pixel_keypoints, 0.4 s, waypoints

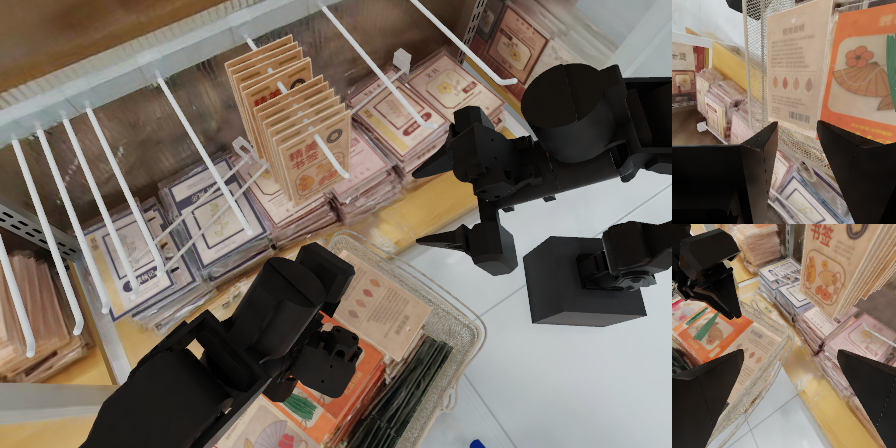R 107 -22 476, -76 25 60, 2 -91 41, 86. L -17 105 508, 40 -11 91, -42 86 29, 35. Camera 680, -1 -40 -92

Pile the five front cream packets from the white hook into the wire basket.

R692424500591536498585414502 L402721444484661417475594413
